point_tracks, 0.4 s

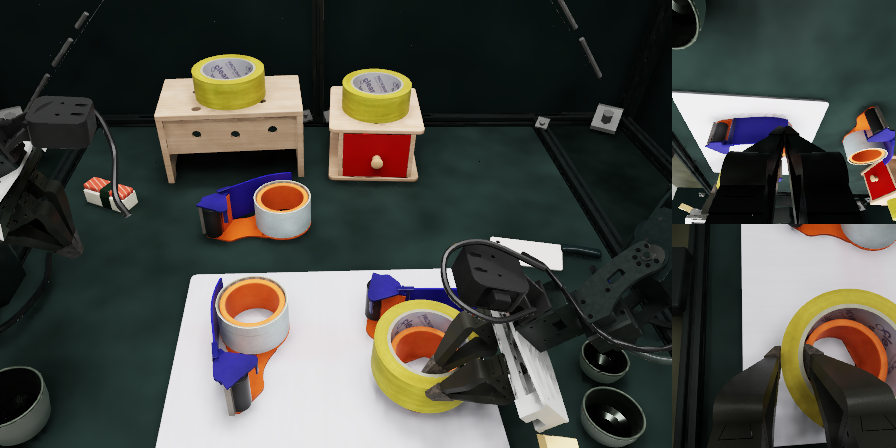R 96 145 511, -75 51 42, -3 -66 75, 18. L -269 20 549, 42 65 63, -15 -64 76, 0. Camera 510, 2 -77 -63
0: (556.5, 323.4, 0.461)
1: (442.3, 397.3, 0.497)
2: (435.2, 362.1, 0.525)
10: (-32.0, 157.8, 0.473)
11: (71.3, 237.8, 0.557)
12: (67.0, 251.0, 0.542)

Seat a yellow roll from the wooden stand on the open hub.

0: (555.5, 323.2, 0.466)
1: (441.0, 391.3, 0.504)
2: (436.9, 373.1, 0.519)
10: (-31.9, 157.6, 0.473)
11: (71.4, 237.6, 0.557)
12: (67.2, 250.8, 0.542)
